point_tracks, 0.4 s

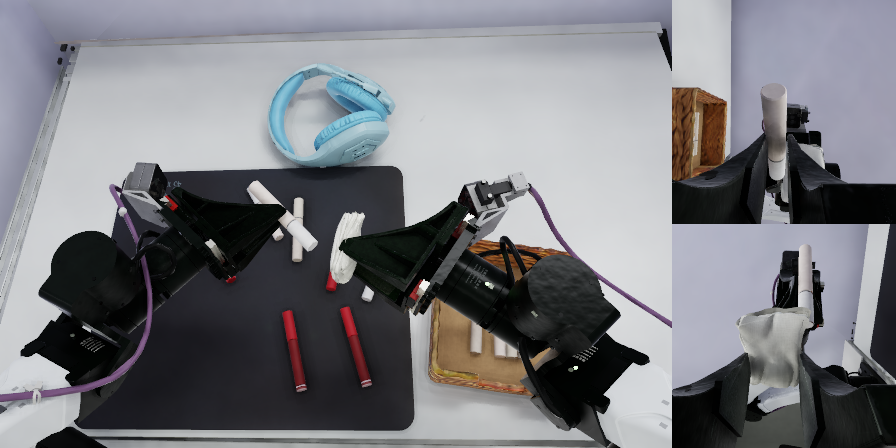R 20 27 522, -81 -53 25, 1 42 91, 37. L -72 -13 578, 69 -65 32, -3 -47 -88, 14. Camera 737, -4 -44 -89
0: (459.5, 319.4, 0.492)
1: (356.3, 240.0, 0.496)
2: (354.9, 261.1, 0.548)
10: (187.1, 286.7, 0.540)
11: (268.9, 204.9, 0.563)
12: (273.3, 219.7, 0.593)

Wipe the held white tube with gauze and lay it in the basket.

0: (518.9, 229.2, 0.455)
1: (439.6, 118.5, 0.465)
2: (434.3, 127.7, 0.484)
10: (281.8, 213.0, 0.524)
11: (375.2, 167.1, 0.571)
12: (370.1, 178.0, 0.588)
